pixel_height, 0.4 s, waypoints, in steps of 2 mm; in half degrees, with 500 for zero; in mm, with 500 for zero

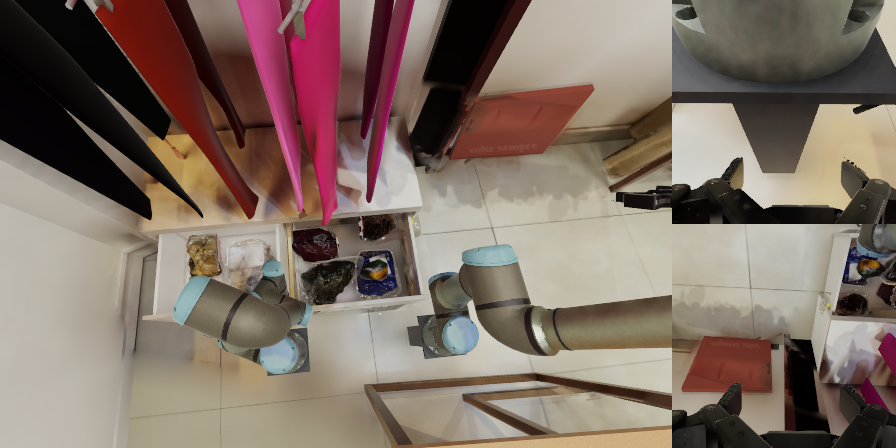R 660 661 294, -4 88 48, -99 2 -14, 88. L -212 1425 48, 5 81 -58, -100 -1 -9, 87. Camera 1764, 0 95 32, 100 0 0

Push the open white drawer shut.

L286323160501500500501
